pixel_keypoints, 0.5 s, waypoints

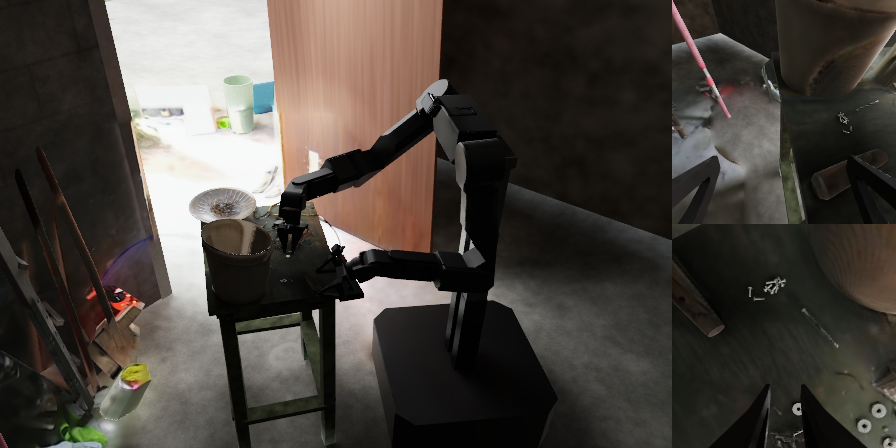R -154 86 1931, -10 98 19, -97 -14 20, 23. L -45 172 1762, -92 35 16, -8 -58 81, 99. Camera 1211, 0 -83 -56

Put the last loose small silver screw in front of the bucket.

R440478530445532529430528531
